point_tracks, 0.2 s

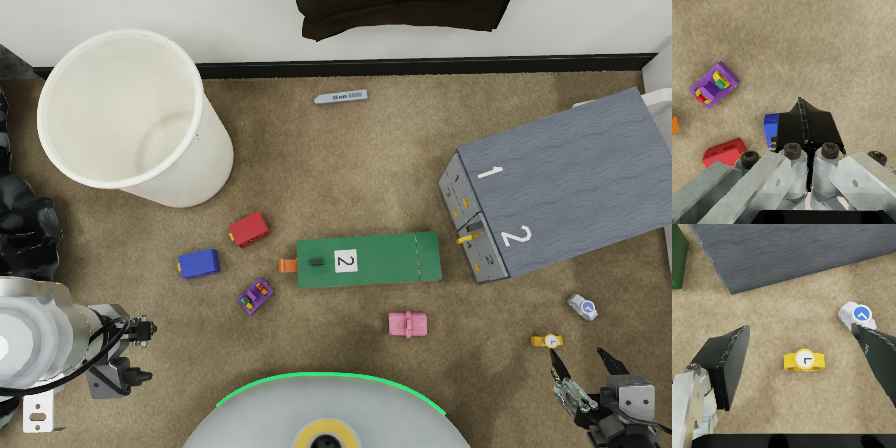R 361 194 658, 2 -52 85, 100 -4 -5, 69. L -280 160 673, 8 18 98, -100 8 6, 0. Camera 860, -7 -19 -98
0: (619.9, 426.9, 0.556)
1: (546.8, 354.2, 0.660)
2: (607.7, 352.5, 0.656)
10: (107.3, 334.2, 0.555)
11: (146.9, 329.1, 0.674)
12: (159.5, 328.3, 0.673)

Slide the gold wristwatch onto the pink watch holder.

0: (610.2, 417.8, 0.590)
1: (541.4, 357.4, 0.702)
2: (598.5, 356.0, 0.697)
10: (107.9, 334.7, 0.556)
11: (147.4, 329.6, 0.674)
12: (160.0, 328.8, 0.673)
